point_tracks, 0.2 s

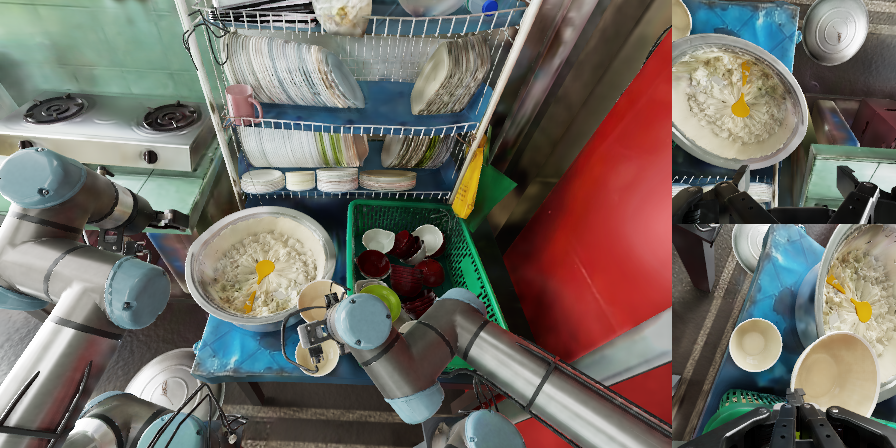R -5 232 727, -15 31 94, -29 -92 26, 2. L -376 8 676, -5 21 98, -100 2 -6, 87. Camera 964, 3 -66 -75
0: (342.4, 322.6, 0.614)
1: (335.2, 328.2, 0.724)
2: (332.6, 318.7, 0.729)
10: (130.3, 214.5, 0.559)
11: (137.4, 228.0, 0.673)
12: (188.2, 227.2, 0.679)

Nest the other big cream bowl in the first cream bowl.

0: (326.6, 359.6, 0.632)
1: (323.3, 360.0, 0.742)
2: (322.6, 351.0, 0.748)
10: (130.3, 214.4, 0.559)
11: (137.2, 228.0, 0.673)
12: (188.3, 227.2, 0.679)
